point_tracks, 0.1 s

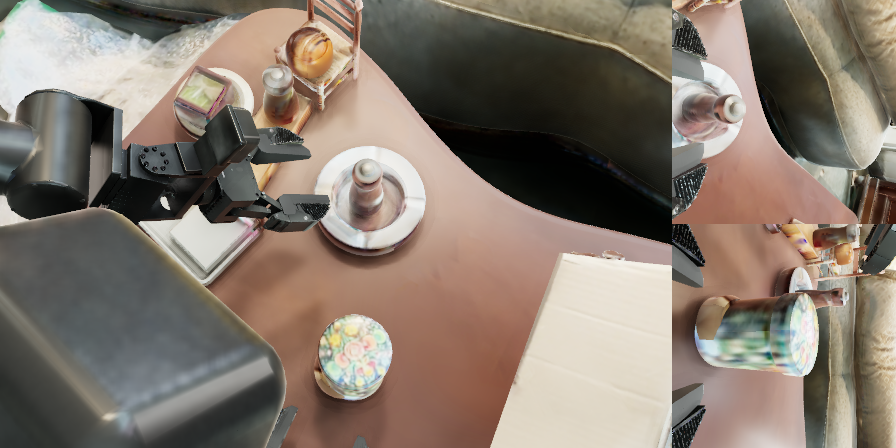R -7 244 1060, 38 -70 61, 92 38 -14, 82. L -26 -59 1042, 75 -8 65, 36 88 -31, 57. Camera 1135, 0 -34 -94
0: (291.4, 501.6, 0.986)
1: (293.8, 400.2, 1.067)
2: (367.6, 433.2, 1.053)
10: (234.8, 181.1, 0.964)
11: (326.0, 203.6, 1.030)
12: (304.3, 150.8, 1.054)

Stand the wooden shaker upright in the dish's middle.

0: (291.7, 501.5, 0.987)
1: (294.0, 400.0, 1.067)
2: (367.9, 433.1, 1.053)
10: (234.5, 179.4, 0.963)
11: (325.8, 201.8, 1.030)
12: (303.7, 148.6, 1.054)
